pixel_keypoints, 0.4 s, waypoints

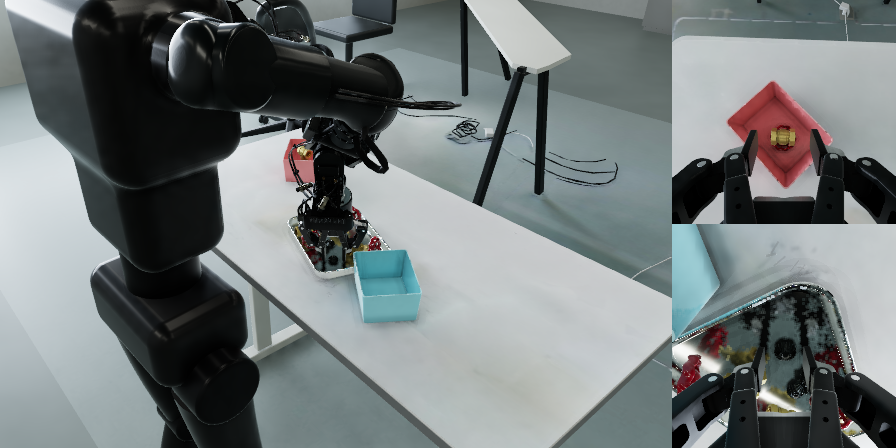R -4 64 1211, 1 73 69, -100 -4 7, 39. L -89 -270 1479, 41 52 75, 67 39 -63, 52. Camera 705, 0 -85 -52

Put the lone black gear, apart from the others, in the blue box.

R497483501503546501493545499 L443292500475349498455335502
